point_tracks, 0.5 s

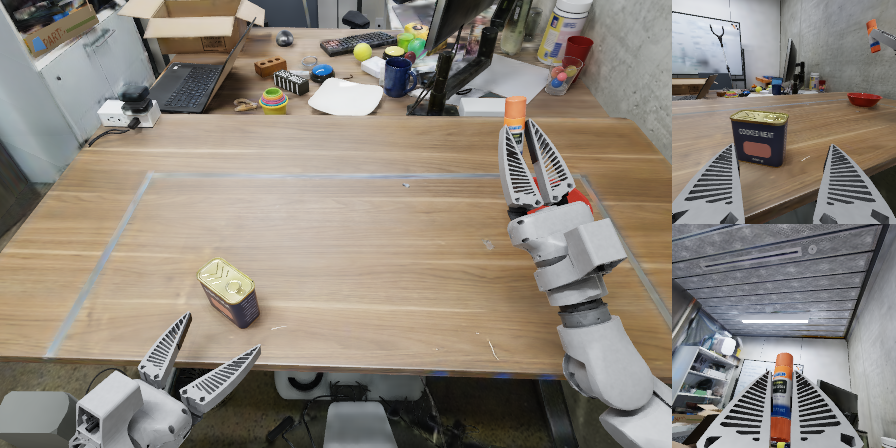R 257 -127 572, -26 -95 18, 97 -26 1, 25. L -176 170 617, 43 -50 75, 90 29 -32, 119. Camera 632, -1 -68 -73
0: (547.9, 214.5, 0.551)
1: (502.8, 138.1, 0.572)
2: (533.7, 129.9, 0.572)
10: (160.5, 401.2, 0.527)
11: (258.4, 353.9, 0.595)
12: (184.5, 319.0, 0.639)

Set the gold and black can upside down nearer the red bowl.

0: (603.9, 197.4, 0.495)
1: (588.9, 98.3, 0.477)
2: (605.8, 95.5, 0.477)
10: (136.7, 379.2, 0.565)
11: (233.7, 341.0, 0.622)
12: (169.5, 301.5, 0.672)
